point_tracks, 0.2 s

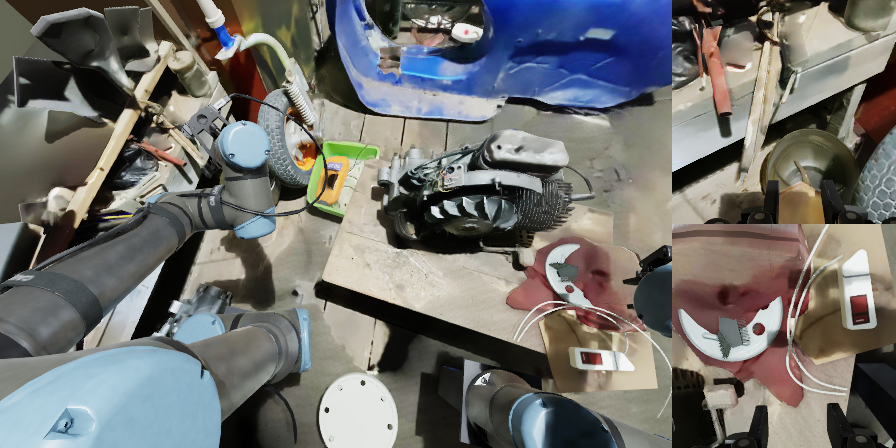R 559 131 526, 11 36 93, -18 92 -34, 42. L -287 -173 712, -48 -18 86, 66 -72 22, 31. Camera 850, -11 -38 -92
0: (707.2, 283.5, 0.415)
1: (632.7, 278.0, 0.537)
2: (638.7, 311.5, 0.516)
10: (229.5, 153.5, 0.608)
11: (230.0, 148.6, 0.717)
12: (214.7, 162.1, 0.706)

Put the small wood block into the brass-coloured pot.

0: (707.2, 283.4, 0.415)
1: (632.7, 278.1, 0.537)
2: (638.7, 311.3, 0.516)
10: (231.4, 147.4, 0.643)
11: (227.3, 149.4, 0.749)
12: (221.9, 154.6, 0.745)
